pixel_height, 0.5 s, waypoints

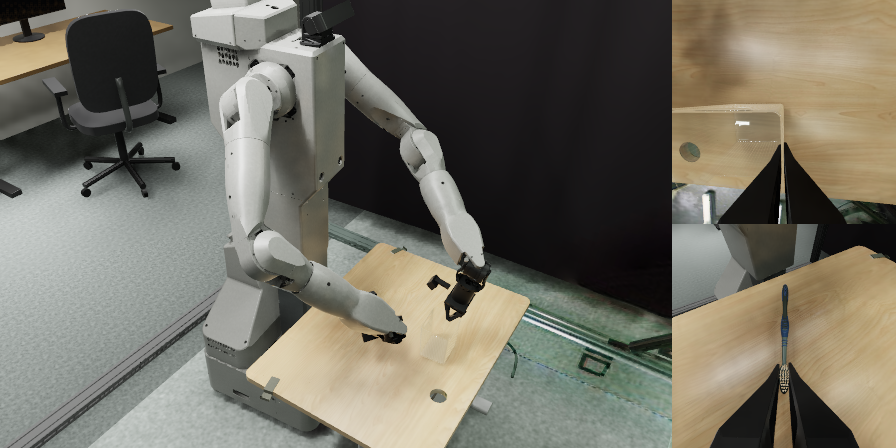R 94 1289 1332, -30 62 72, 92 -1 39, 11. L 345 1253 1328, -25 96 9, 50 5 86, 3. Base. Camera 1347, 0 56 83, 100 0 0

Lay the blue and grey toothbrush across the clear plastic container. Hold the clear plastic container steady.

R369314092500560499489 L449317094500500500497 B500500500
